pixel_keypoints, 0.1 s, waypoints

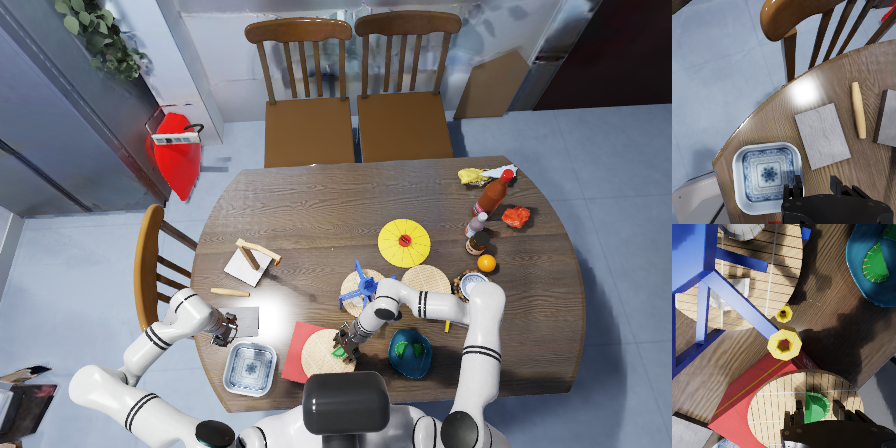R 17 365 1132, -31 60 74, 59 73 -35, 42. L -296 306 1110, 2 41 91, 28 -88 39, 42. Camera 1302, -2 -41 -91

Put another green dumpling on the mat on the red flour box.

R520664484499673486513705483 L383650500399644501391680498
